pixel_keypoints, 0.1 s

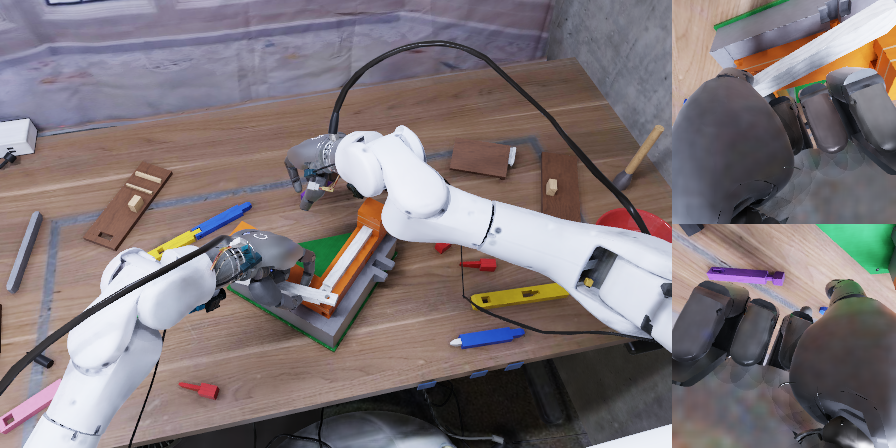R -61 -47 930, -13 58 80, 21 81 -55, 25, tips -31 -140 247, -30 -176 249, -8 -135 151, 11 -139 143, 32 -146 135. L -54 108 834, 30 64 70, 24 -77 60, 15, tips -19 155 237, -19 177 238, 0 141 147, 18 145 139, 35 150 128. Camera 883, 0 -56 -83

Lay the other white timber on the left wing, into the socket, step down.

R471389500463447498468473502i500500500 L445523506476586499471601510t500500500
